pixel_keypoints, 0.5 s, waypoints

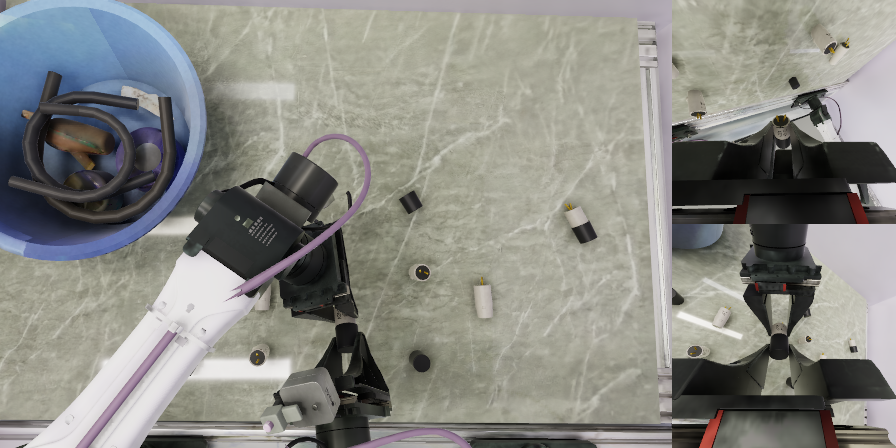R 13 149 522, -10 -85 51, 88 -32 -35, 31. L 7 109 545, 42 36 83, 90 -29 -33, 27. Camera 701, 3 -10 -99

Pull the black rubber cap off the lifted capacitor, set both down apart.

R530885443508731443523727464 L458587502512617511498622495
